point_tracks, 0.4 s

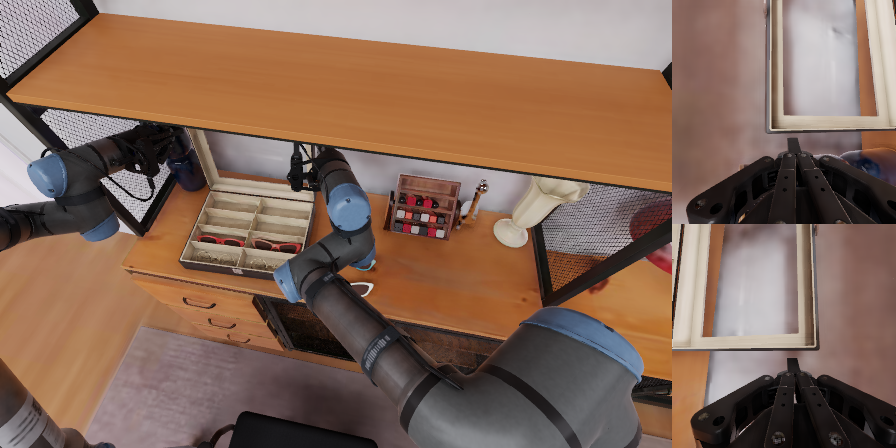R -39 -200 822, -22 -57 79, 5 -81 -58, 0. L -414 -242 848, 46 -50 73, -5 81 59, 0. Camera 855, 0 -53 -85
0: (330.1, 165.4, 0.728)
1: (320.5, 148.7, 0.828)
2: (320.7, 141.0, 0.817)
10: (135.3, 146.3, 0.760)
11: (178.3, 134.9, 0.854)
12: (176.4, 127.4, 0.842)

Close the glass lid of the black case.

0: (329.9, 162.7, 0.734)
1: (320.4, 146.3, 0.835)
2: (320.6, 138.7, 0.823)
10: (138.9, 143.4, 0.768)
11: (181.1, 132.6, 0.862)
12: (179.3, 125.1, 0.850)
